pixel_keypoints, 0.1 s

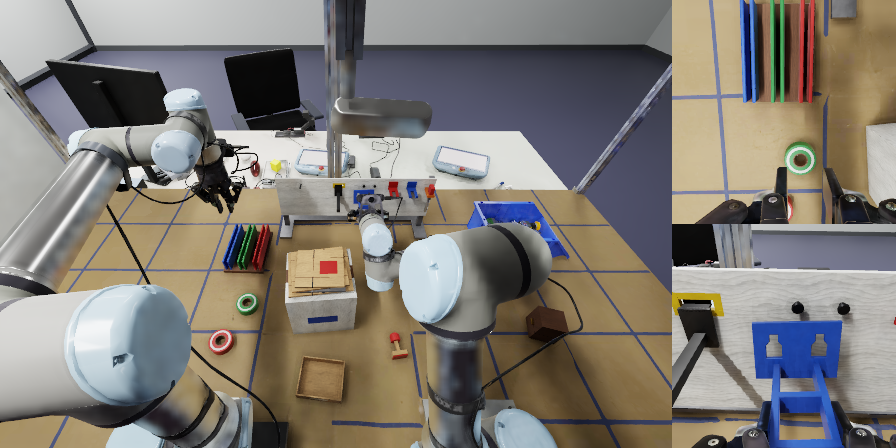R 105 -51 1038, -1 -32 95, 100 -4 0, 43. L -316 -45 831, 0 68 73, 100 0 -1, 26. Camera 926, 0 -68 -73

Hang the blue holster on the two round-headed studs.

R538496496531471487538471487 L378427500400477500382477500
